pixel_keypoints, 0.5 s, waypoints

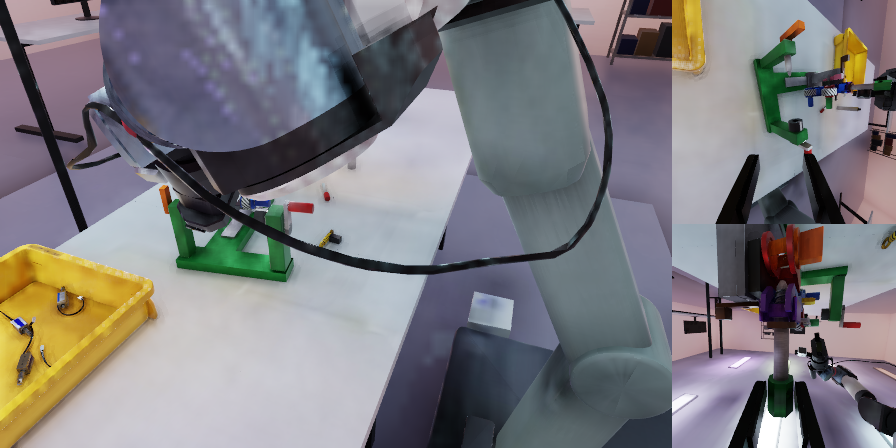R -138 -232 936, -48 65 -59, 87 28 -40, 26. L -162 -30 658, -1 33 94, 30 -90 32, 43. Camera 538, -1 -84 -54

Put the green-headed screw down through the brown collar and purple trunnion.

R464298503431338497439340508 L369415500400440501382501499
